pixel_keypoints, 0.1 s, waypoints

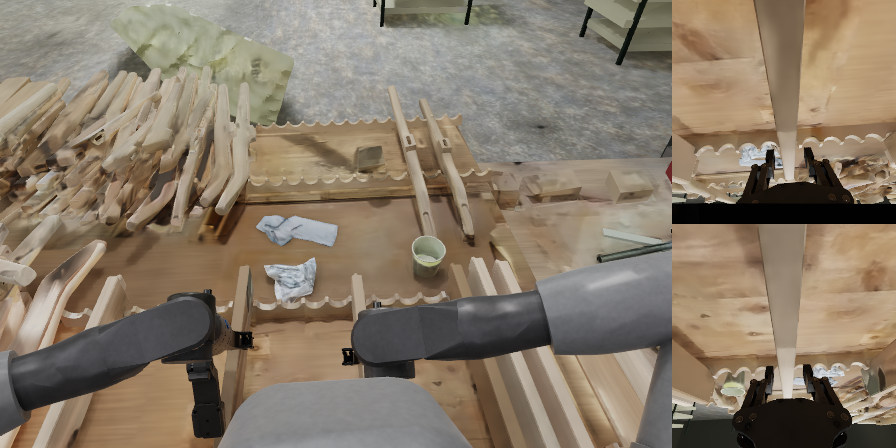R 52 226 766, -3 35 94, -100 3 -5, 37. L -180 208 787, -2 34 94, -100 4 -4, 37. Camera 790, 0 -76 -65

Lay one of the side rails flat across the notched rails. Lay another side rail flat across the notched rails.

R539707524544712521519714522 L383687524385697520410695520
